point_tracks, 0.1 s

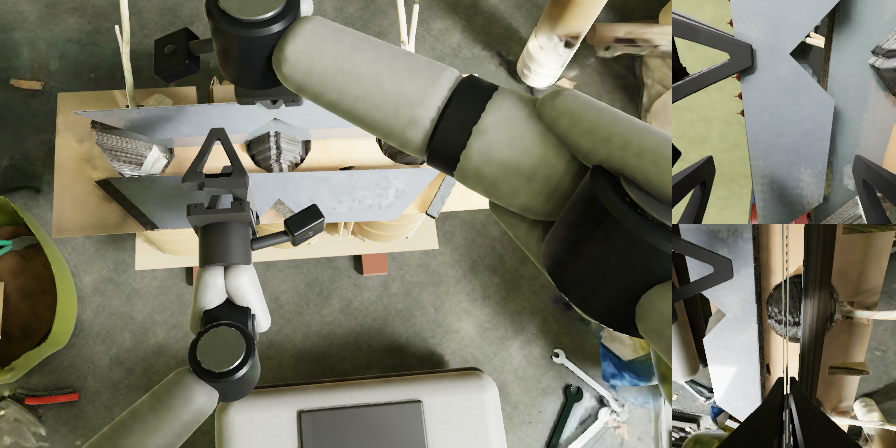R -72 -141 631, -4 32 95, -8 -95 32, 4. L -129 -77 640, -8 -94 34, -4 34 94, 89. Camera 713, 5 -28 -96
0: (264.0, 32.0, 0.518)
1: (273.2, 109.5, 0.627)
2: (272.2, 91.4, 0.635)
10: (225.7, 257.0, 0.599)
11: (230.5, 177.1, 0.691)
12: (216.4, 133.9, 0.589)

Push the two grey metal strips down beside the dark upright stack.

0: (266.8, 45.7, 0.538)
1: (274.7, 111.1, 0.651)
2: (273.9, 95.6, 0.656)
10: (226.7, 278.2, 0.600)
11: (231.8, 197.9, 0.694)
12: (217.7, 155.5, 0.592)
